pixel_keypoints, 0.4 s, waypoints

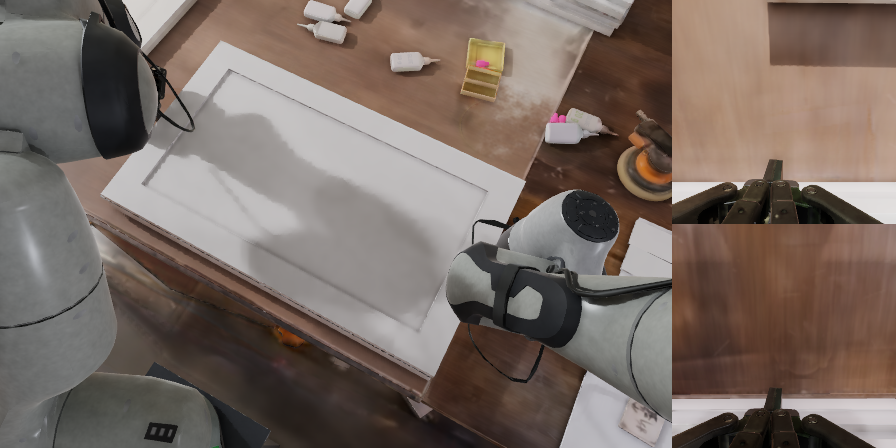R 257 101 961, -10 33 94, -49 80 -34, 0. L -351 -211 1082, 12 42 90, 50 -80 31, 1. Camera 955, 0 -37 -93

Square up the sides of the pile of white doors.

R654546514631565512627579512 L308289503336345501331353503
